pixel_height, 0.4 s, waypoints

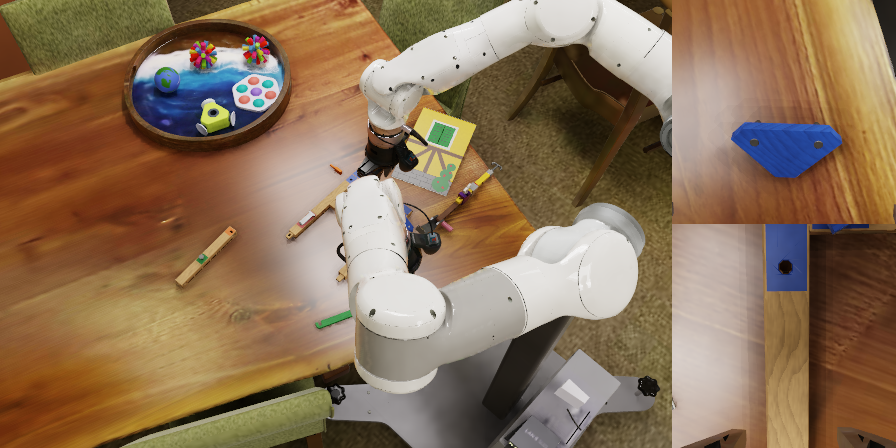R 99 1138 797, 0 100 1, -68 0 -73, 31. L 147 1111 538, 34 94 5, 12 0 -99, 76. Camera 1204, 0 86 51, 100 0 0

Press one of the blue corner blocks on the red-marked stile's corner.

R381179067500500500501 L424290027499502500501
